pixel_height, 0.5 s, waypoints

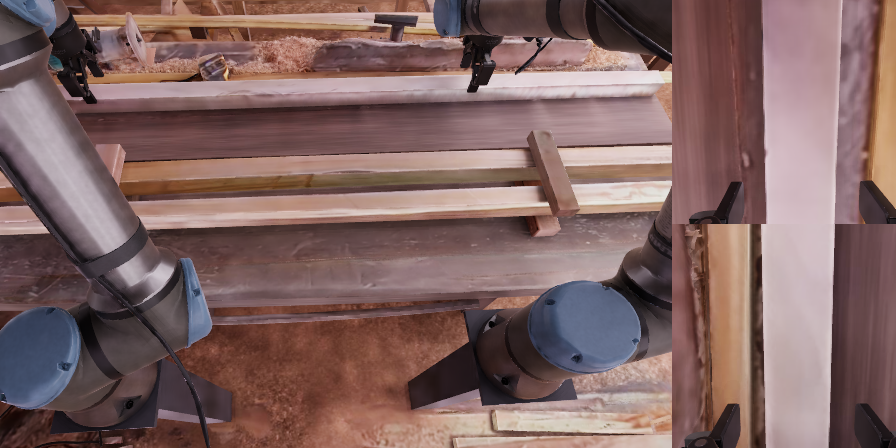R 331 703 753, 0 100 0, 6 0 -100, 77. L -522 704 697, 0 100 0, -7 0 100, 77. Camera 757, 2 89 46, 100 -3 0

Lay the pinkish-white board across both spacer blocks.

R465086028500500500501 L101096029500500500501
